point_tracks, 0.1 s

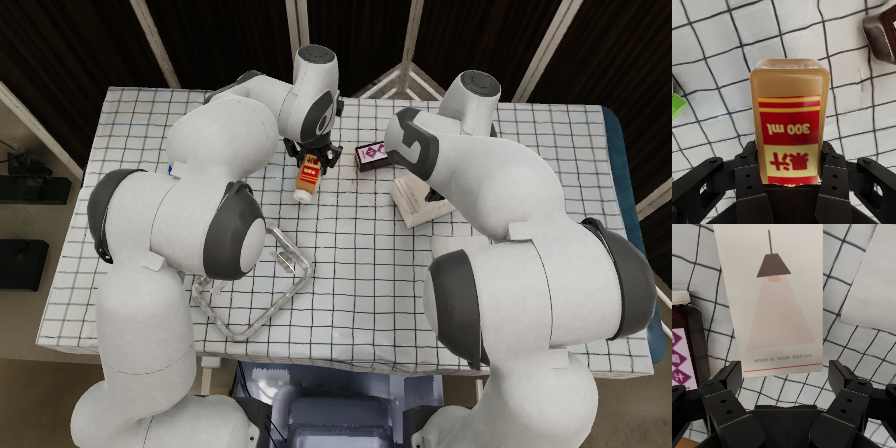R 196 -94 1113, -13 42 90, 30 88 -37, 76. L -56 -137 1185, -6 53 84, 96 27 -10, 43. Camera 1133, -1 -39 -92
0: (440.5, 152.3, 1.005)
1: (415.8, 164.0, 1.131)
2: (431.3, 200.3, 1.095)
10: (313.7, 132.0, 1.084)
11: (324.9, 170.0, 1.182)
12: (299.8, 163.2, 1.188)

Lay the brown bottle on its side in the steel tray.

0: (439.9, 152.4, 1.006)
1: (415.1, 163.9, 1.131)
2: (430.4, 200.3, 1.095)
10: (312.6, 129.6, 1.074)
11: (316.6, 167.3, 1.172)
12: (307.4, 164.8, 1.174)
